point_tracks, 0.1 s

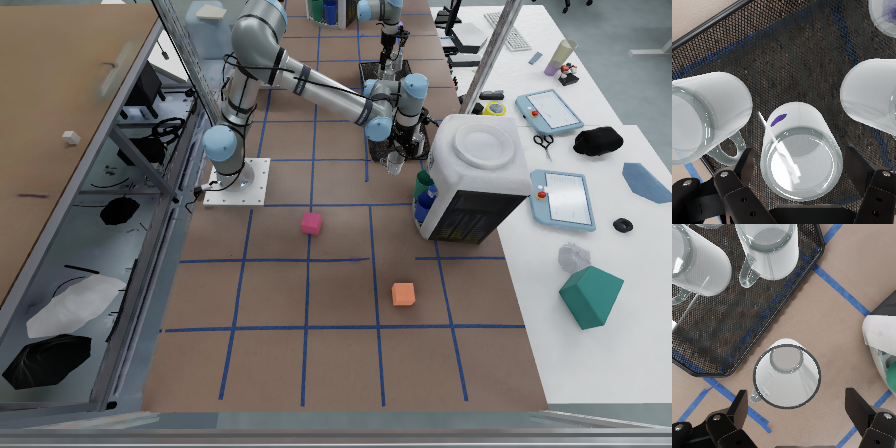R 248 -280 1156, 1 48 88, 64 67 -37, 87. L 258 -833 1518, 2 48 88, -39 81 -44, 82. Camera 1004, -2 -48 -88
0: (403.9, 130.9, 1.051)
1: (388.5, 146.2, 1.176)
2: (407.8, 161.7, 1.136)
10: (388.2, 41.5, 1.413)
11: (382.0, 70.8, 1.496)
12: (388.1, 59.7, 1.540)

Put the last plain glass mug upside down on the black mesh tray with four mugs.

0: (404.0, 128.7, 1.052)
1: (388.6, 144.2, 1.177)
2: (408.0, 159.6, 1.137)
10: (388.2, 41.6, 1.413)
11: (382.0, 70.9, 1.496)
12: (388.1, 59.7, 1.540)
